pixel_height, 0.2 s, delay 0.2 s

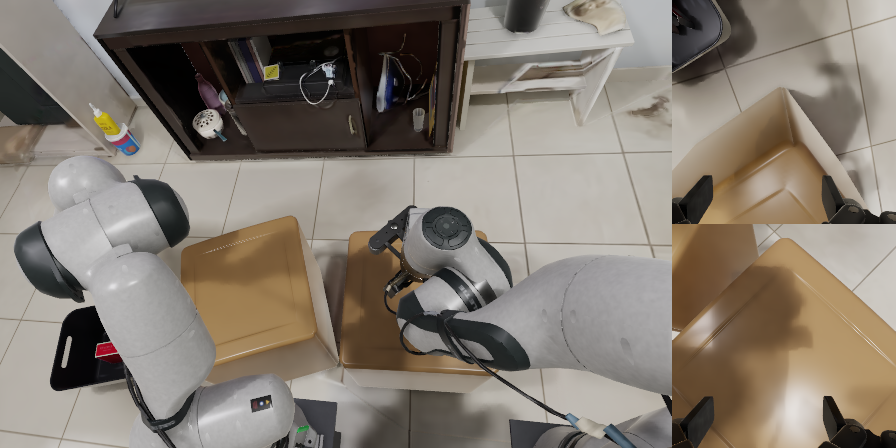R 17 866 346, -15 97 20, 78 -1 63, 89. L -669 966 520, 15 99 -3, 39 -3 92, 89. Camera 1030, -15 86 49, 99 17 0

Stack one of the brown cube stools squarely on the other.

R350306098497480499500 L166237050494520495499
